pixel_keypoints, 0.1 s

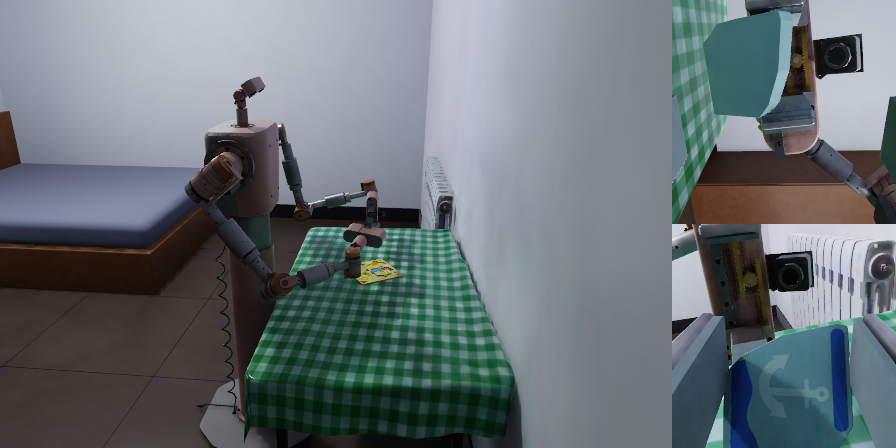R 144 3 1992, 30 -33 90, 95 20 -25, 38. L 142 -17 2046, -10 34 -94, -1 -94 -34, 60. Camera 863, 0 -94 -34

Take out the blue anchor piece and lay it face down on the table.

R529516501530497499541500501 L536482500535482501535506497
